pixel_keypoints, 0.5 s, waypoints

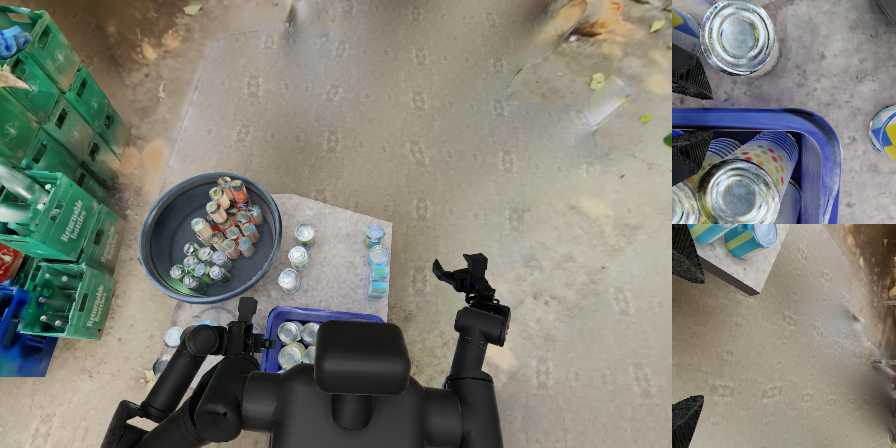R 390 108 1258, -16 -49 86, 98 -16 10, 95. L -234 401 1205, 17 33 93, 98 0 -17, 29. Camera 1378, 2 -39 -92

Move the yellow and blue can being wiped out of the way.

L414671463436672467420672467
